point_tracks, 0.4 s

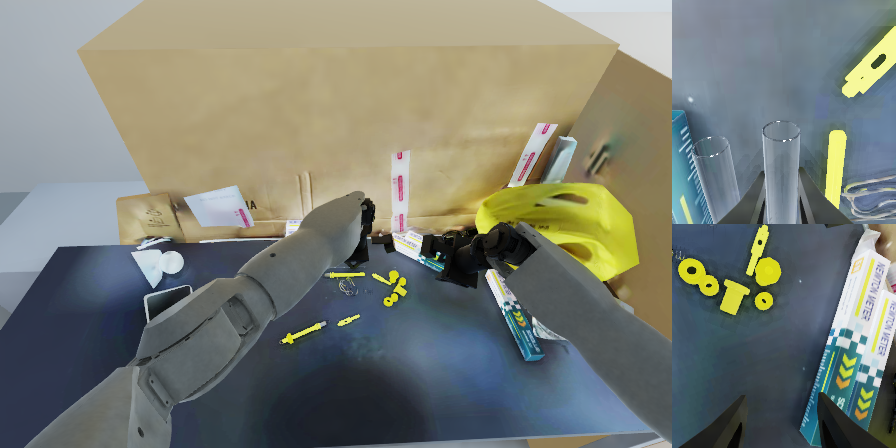R 249 107 783, -31 33 89, 27 -87 41, 43. L 45 106 905, -1 64 77, 3 77 -64, 19. Base. Camera 742, 1 -69 -72
0: (476.2, 257.2, 0.676)
1: (439.5, 282.0, 0.770)
2: (443.2, 257.3, 0.796)
10: (355.0, 235.8, 0.813)
11: (353.0, 268.8, 0.893)
12: (352.1, 256.8, 0.917)
base: (0.000, 0.000, 0.000)

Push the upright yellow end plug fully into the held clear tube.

0: (476.1, 257.1, 0.676)
1: (439.5, 281.8, 0.770)
2: (443.2, 257.2, 0.796)
10: (357.0, 231.6, 0.786)
11: (355.0, 263.7, 0.870)
12: (354.5, 257.4, 0.883)
